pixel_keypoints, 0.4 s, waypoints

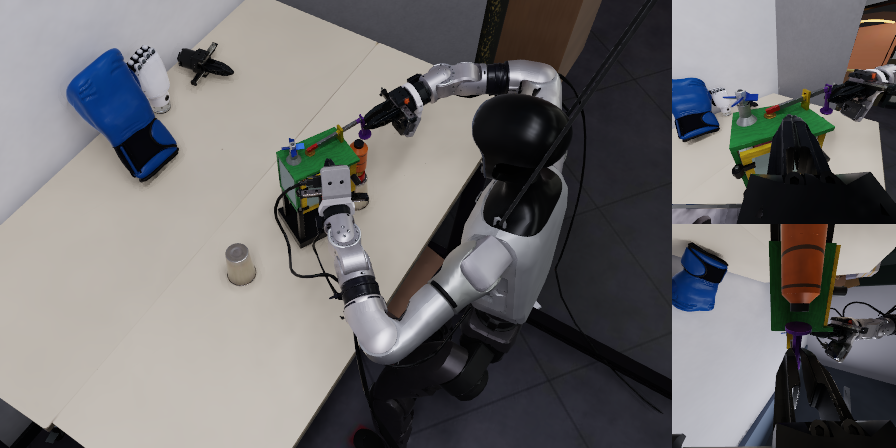R 61 -197 1337, -86 50 -12, 49 73 -48, 9. L -13 -110 1266, -13 -82 55, 99 -11 7, 0. Camera 1237, 0 -56 -83

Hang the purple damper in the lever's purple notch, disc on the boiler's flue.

R583306500529345498535355502 L502491500
